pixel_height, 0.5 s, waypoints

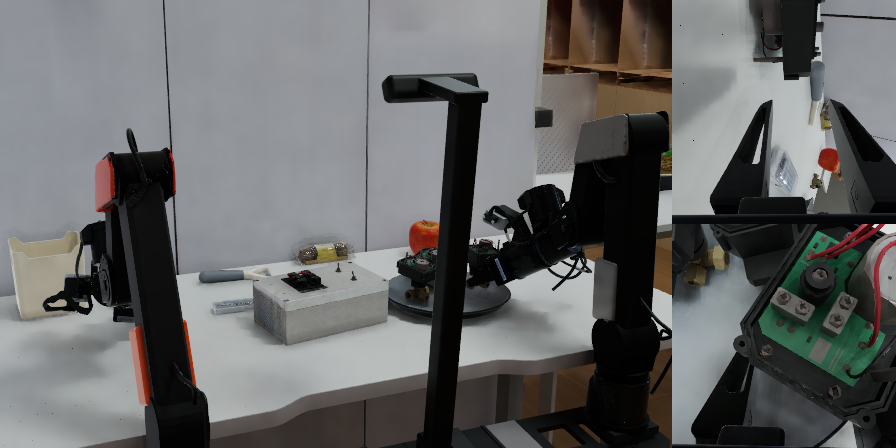R 254 488 1412, -63 55 56, 67 1 75, 47. L -321 479 1321, 3 38 93, 4 -93 37, 36. Camera 528, 0 26 96, 100 0 0

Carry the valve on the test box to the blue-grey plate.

R478281036501500501486 L145292049500500500501
